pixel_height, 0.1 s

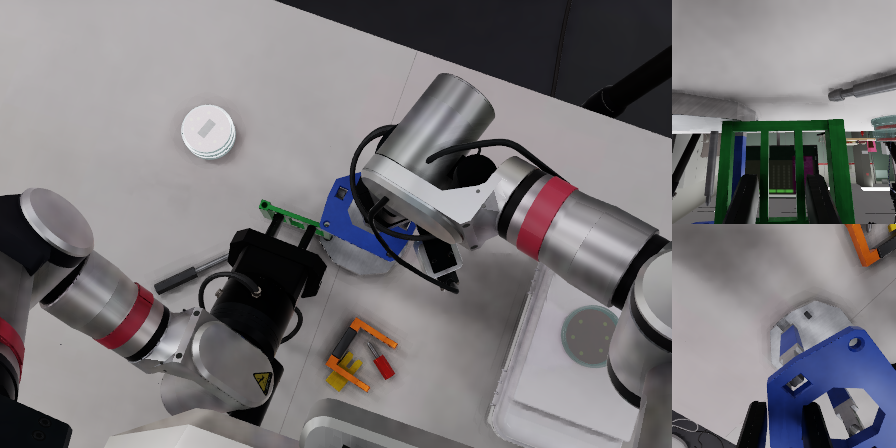R 79 929 177, 0 100 -1, -93 0 -37, 23. L -55 998 150, 30 56 77, -93 1 35, 31. Camera 1067, 0 99 16, 100 0 0

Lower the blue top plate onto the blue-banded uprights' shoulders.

R402198137500500500477 L293229069500500500469
